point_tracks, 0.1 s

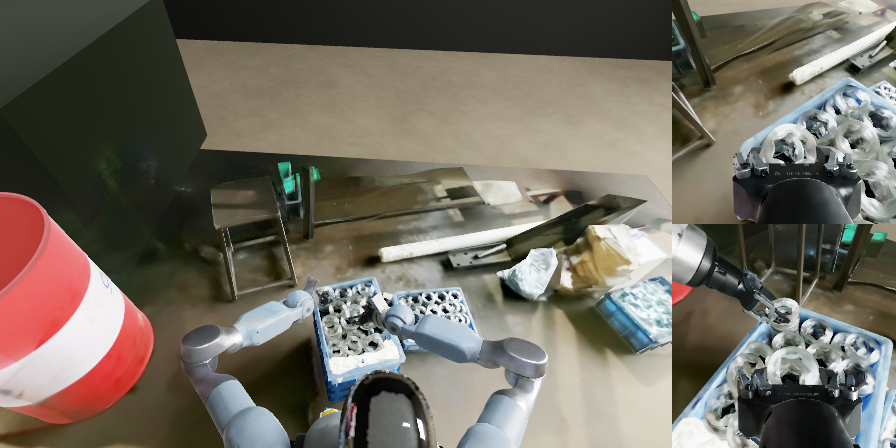R 77 356 1329, -43 17 89, 76 -47 45, 72. L -44 306 1436, 28 9 95, 90 30 -30, 72. Camera 1782, 1 -65 -76
0: (370.8, 315.3, 1.223)
1: (346.7, 320.0, 1.309)
2: (363.5, 306.3, 1.350)
10: (316.3, 298.1, 1.322)
11: (335.3, 298.7, 1.423)
12: (316.3, 290.9, 1.450)

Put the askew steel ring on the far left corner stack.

0: (370.5, 313.4, 1.222)
1: (350.7, 314.9, 1.319)
2: (360.1, 307.1, 1.341)
10: (315.3, 297.7, 1.327)
11: (329.0, 296.5, 1.436)
12: (318.6, 292.1, 1.449)
